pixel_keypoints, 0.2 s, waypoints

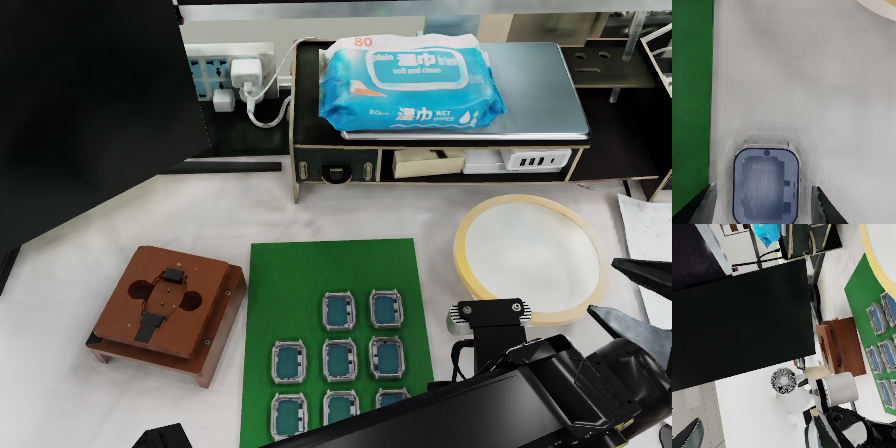R 231 57 477, -82 -39 41, -4 76 65, 50. L 142 186 578, -4 20 98, 100 -3 5, 48. Camera 604, 0 -60 -80

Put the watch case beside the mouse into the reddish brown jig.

R898709501793554497761646503 L677805521669778516605782517
